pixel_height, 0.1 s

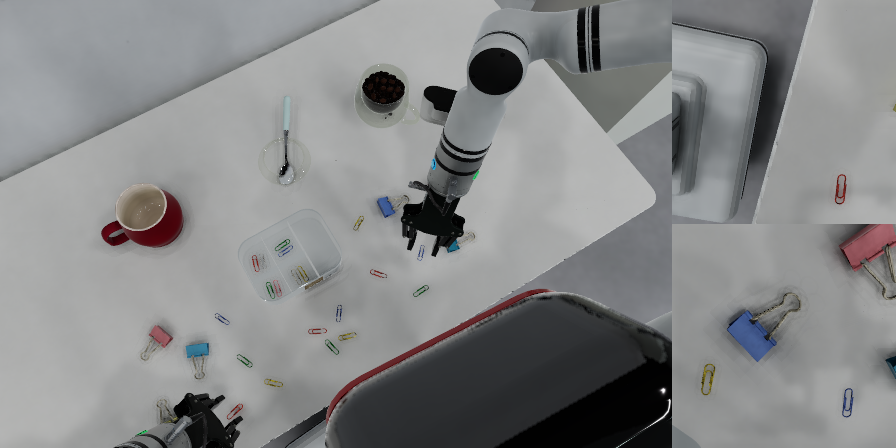R 133 735 215, -9 94 -34, 97 0 -26, 30. L -152 736 -25, 25 94 24, -70 0 72, 30. Camera 806, 0 95 32, 100 0 0

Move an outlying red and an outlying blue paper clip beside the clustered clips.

R424245061500500500499 L226413061500500500499
